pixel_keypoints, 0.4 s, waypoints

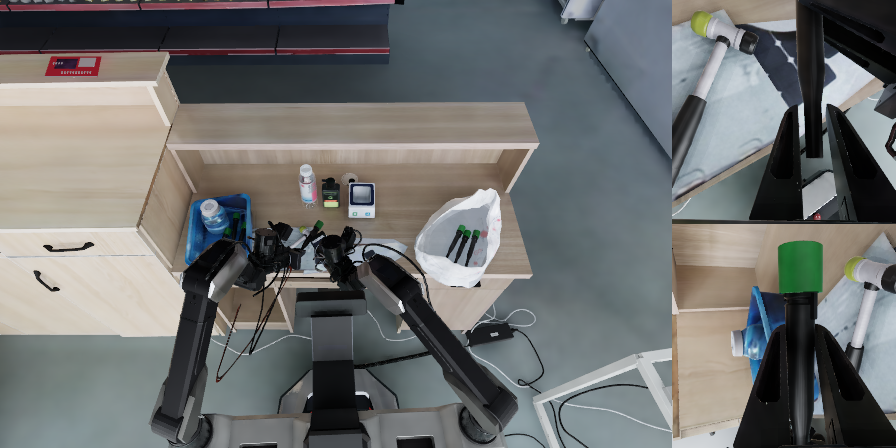R -69 33 1206, -43 -52 74, 34 66 67, 15. L -108 83 1177, 56 -18 81, 82 24 -51, 15. Camera 1153, -2 -55 -83

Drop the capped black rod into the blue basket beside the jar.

R494549500475507494481524505 L438555500467541503463538496
